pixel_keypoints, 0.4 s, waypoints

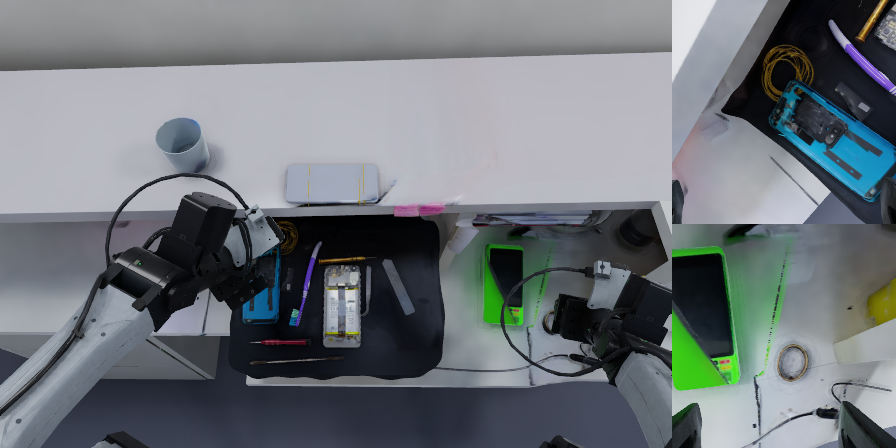R 429 150 828, 15 -12 98, 98 17 -13, 69. L -157 46 755, 17 -9 98, 59 81 -3, 98. Camera 1014, -2 -46 -89

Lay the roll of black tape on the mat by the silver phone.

R748698616704655599749670601 L327547504402519488335462481
